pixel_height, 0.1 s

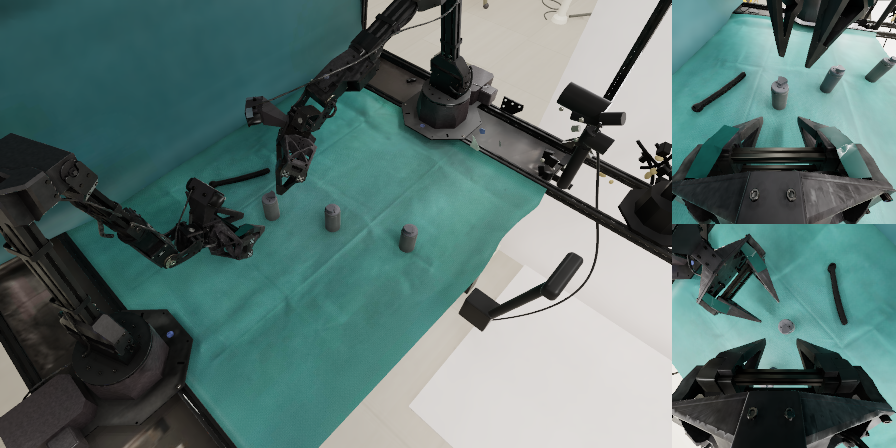R -119 665 616, -44 88 -20, -9 18 98, 53. L -188 727 557, 57 46 68, 79 -8 -61, 59. Camera 775, 0 80 60, 100 0 0

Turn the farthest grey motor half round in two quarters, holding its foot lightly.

R277185105510508494501 L247226033505502500501
